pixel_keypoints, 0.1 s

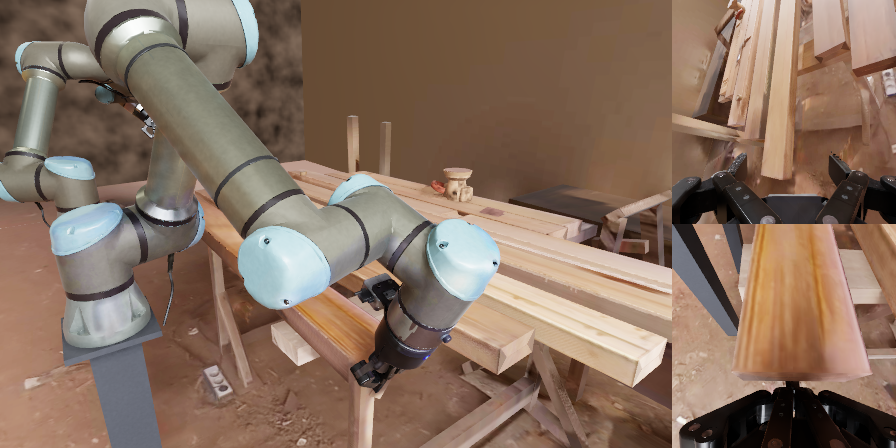R 63 243 632, -21 70 69, 84 -23 49, 0. L -759 -416 1889, 75 61 25, -56 79 -25, 88. Camera 463, 0 -94 -34

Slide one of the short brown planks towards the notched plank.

R563668504534731505543723501 L314339500329378500344353500
